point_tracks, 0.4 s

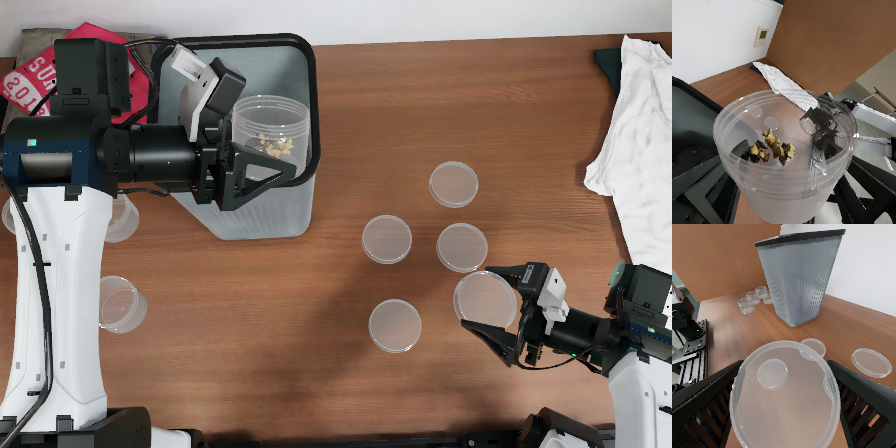R 195 100 755, -86 -29 43, 47 -79 40, 83. L -71 -77 613, 89 -6 45, 41 55 -73, 79. Camera 922, 0 -36 -93
0: (576.2, 333.3, 0.704)
1: (468.0, 332.9, 0.735)
2: (496.3, 267.7, 0.776)
10: (155.3, 153.4, 0.559)
11: (286.3, 174.7, 0.577)
12: (256.2, 132.7, 0.649)

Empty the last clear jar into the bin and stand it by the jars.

0: (550.7, 342.3, 0.811)
1: (464.0, 335.0, 0.866)
2: (478.8, 299.6, 0.888)
10: (116.4, 93.1, 0.571)
11: (238.6, 74.5, 0.594)
12: (226.1, 93.3, 0.648)
